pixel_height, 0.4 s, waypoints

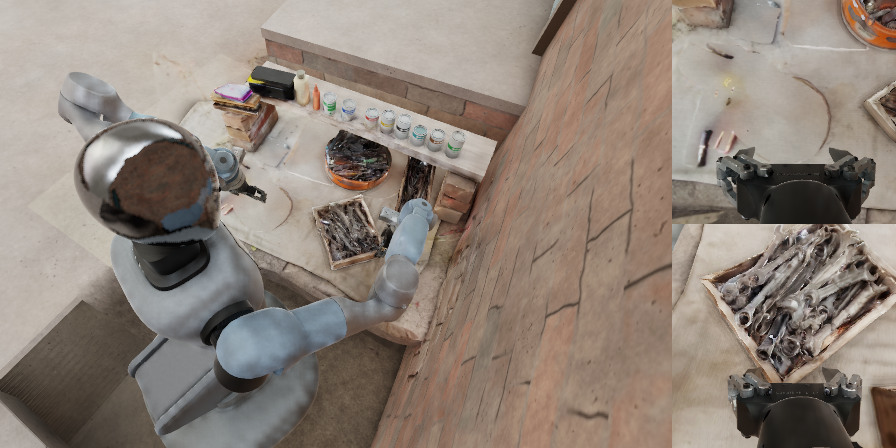R 158 1247 649, -29 95 13, 33 -3 94, 87. L -300 1121 774, 9 96 26, 95 0 -32, 104. Camera 1273, 0 86 51, 100 0 0

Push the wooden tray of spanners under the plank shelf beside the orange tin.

R370244029501502501499 L252199151500500500500
